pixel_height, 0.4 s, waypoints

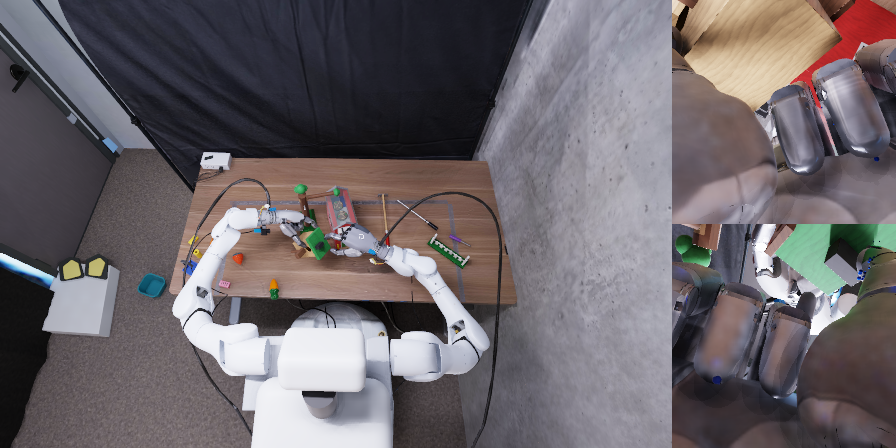R -41 1189 526, -76 61 22, 38 69 -61, 40, tips -59 -138 235, -58 -189 236, -28 -145 135, -6 -146 132, 13 -153 122. L -128 1229 563, 44 69 -57, 51 34 79, 69, tips -78 128 219, -81 213 219, -37 152 123, -16 154 121, 3 162 113. Camera 1455, -2 89 46, 100 2 0

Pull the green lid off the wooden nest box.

R320246254500500500488t503494499i503507499 L308240226500500500457t500500500i500499500
